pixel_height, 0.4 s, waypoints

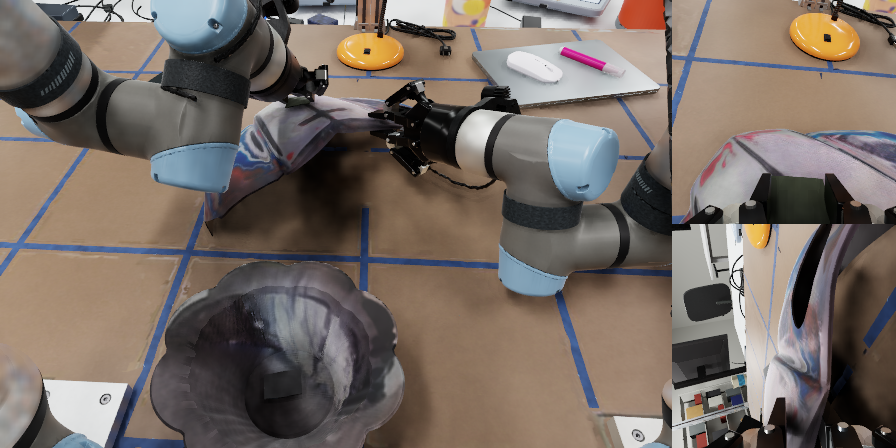R 61 394 572, -61 34 71, 13 93 -34, 22. L -61 374 617, 20 69 70, 98 -16 -12, 38. Camera 481, -1 73 68, 100 1 0

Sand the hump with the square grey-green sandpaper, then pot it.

R378123087499500500478 L307091109492498511463
